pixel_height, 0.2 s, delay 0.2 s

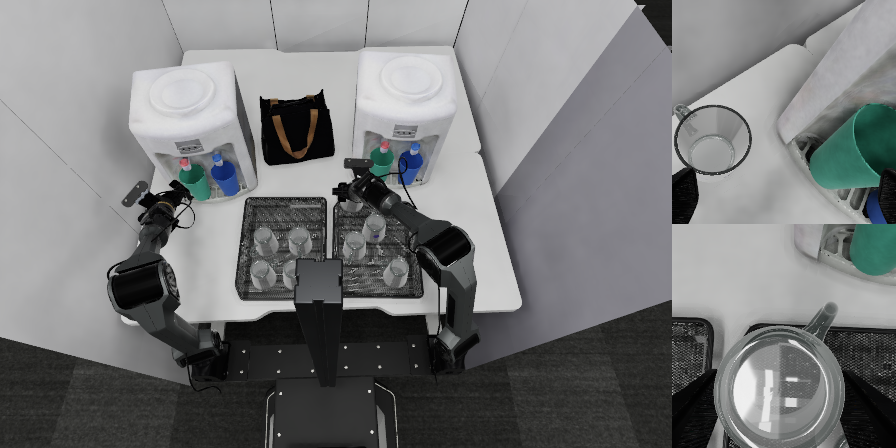R 64 935 603, -8 87 49, 100 8 2, 60. L -481 912 560, -35 66 67, 68 -32 66, 99. Camera 1091, 1 88 47, 100 -1 0

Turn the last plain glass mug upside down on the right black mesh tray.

R357201100492500490489 L155210110466484514501
